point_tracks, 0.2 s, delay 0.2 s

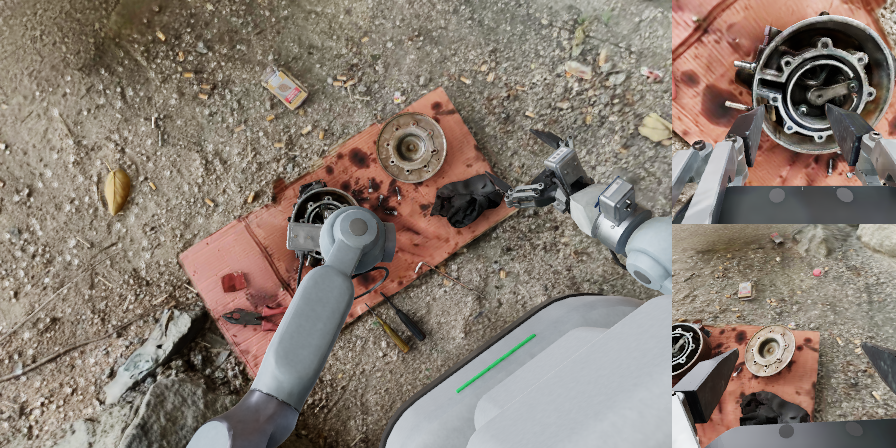R 283 -121 1048, -56 -54 63, 73 -68 7, 101. L -13 27 1196, -13 1 99, 7 -100 2, 53. Camera 1283, 0 -11 -99
0: (564.6, 187.9, 0.973)
1: (481.2, 175.7, 1.044)
2: (533.8, 126.5, 1.052)
10: (337.4, 238.7, 1.077)
11: (330.4, 218.9, 1.197)
12: (327.9, 257.5, 1.195)

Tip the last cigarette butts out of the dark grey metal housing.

10: (334.4, 246.2, 1.080)
11: (325.3, 226.9, 1.200)
12: (329.8, 265.5, 1.198)
